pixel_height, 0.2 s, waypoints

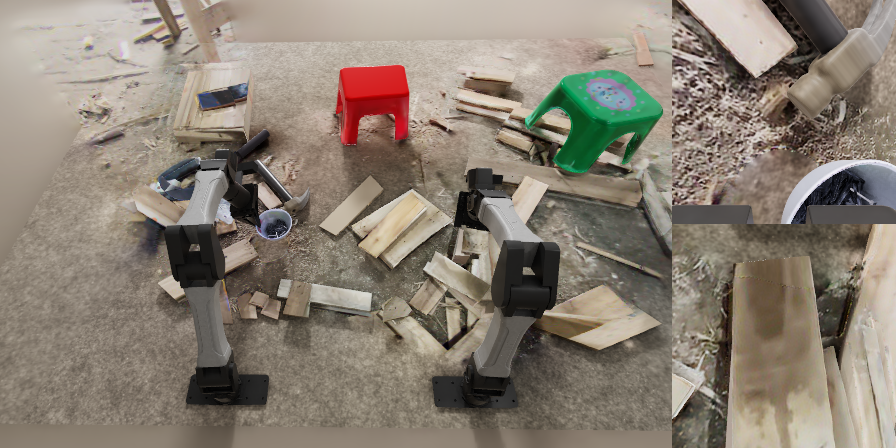R 395 916 582, 34 84 43, 92 -20 -34, 67. L -253 903 598, 33 93 18, 94 -32 -9, 3. Camera 986, -2 83 55, 100 2 0

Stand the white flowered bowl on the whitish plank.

R477224091506499500487 L257224090501500500497
